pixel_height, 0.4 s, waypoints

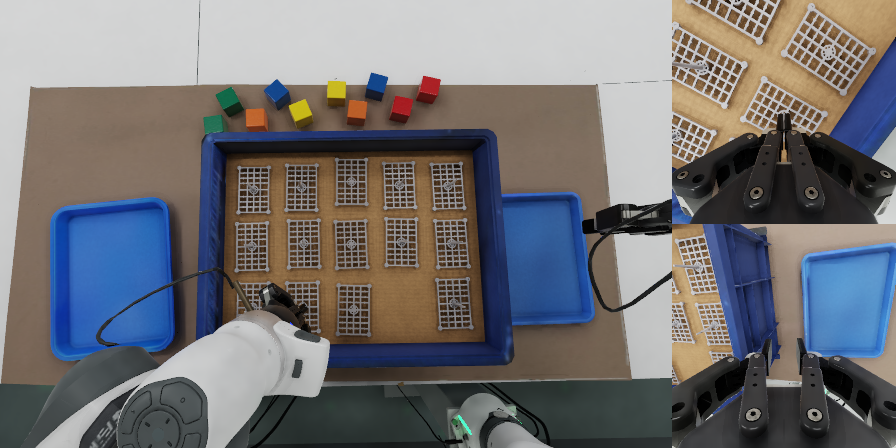R 402 494 54, -20 98 -2, 98 20 -6, 30. L -63 587 -83, 18 98 11, 51 0 -86, 4. Camera 868, 0 99 12, 100 0 0

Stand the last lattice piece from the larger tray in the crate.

R600228374500500500501 L300309281500500500496
